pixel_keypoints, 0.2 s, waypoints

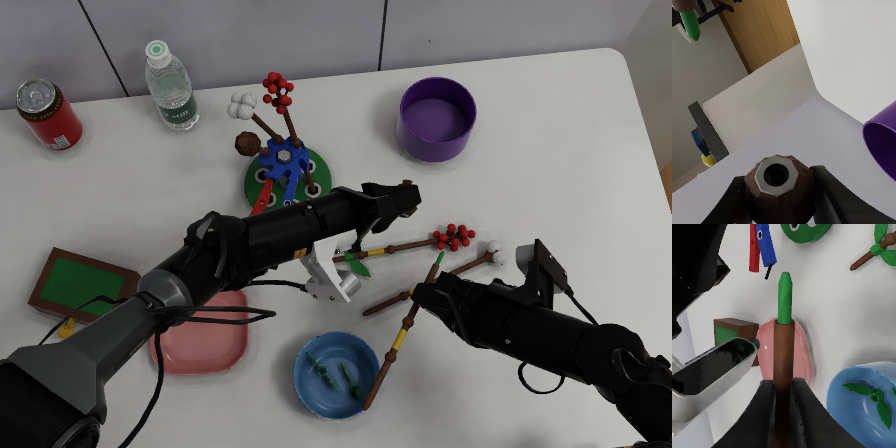R 100 79 826, -70 -21 68, 54 47 70, 7. L 76 -28 856, 86 -26 44, -44 9 89, 29. Camera 1018, 0 -35 -94

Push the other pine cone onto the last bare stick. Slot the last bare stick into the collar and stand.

R689668476584602469592610466 L489494492586466458593464485
